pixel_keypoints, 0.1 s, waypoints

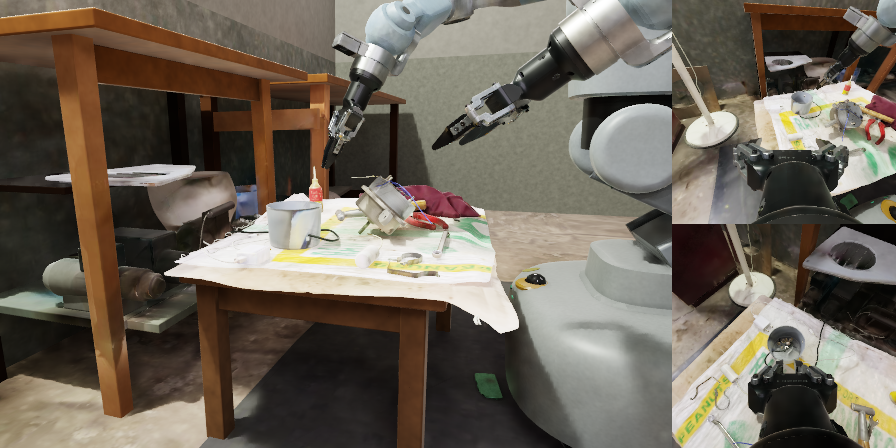R -19 -122 919, -43 90 3, -34 -19 92, 22. L 153 -107 634, -66 49 57, 55 -20 81, 104. Camera 230, -1 -98 -20

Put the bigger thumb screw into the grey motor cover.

done
